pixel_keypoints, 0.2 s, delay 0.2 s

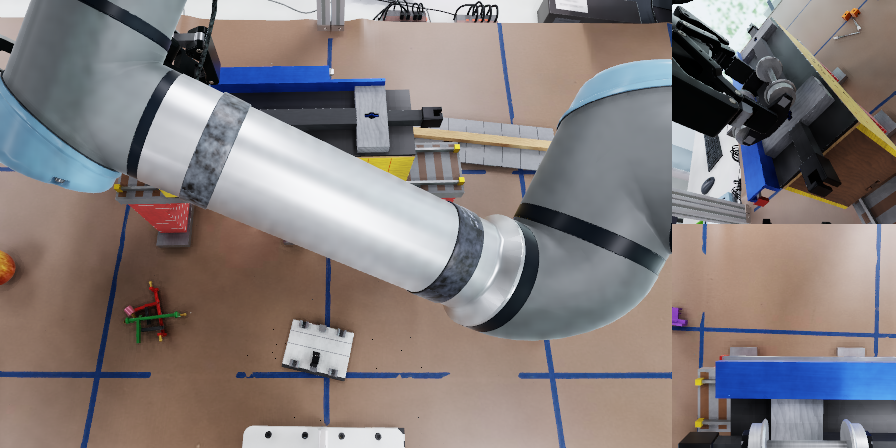R -200 -150 523, -1 35 94, 100 -2 2, 77. L -329 -158 545, 76 -12 64, -24 87 44, 36. Camera 806, 1 -35 -94

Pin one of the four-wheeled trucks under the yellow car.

R289205507311320507358319504 L126301500241341498239282502
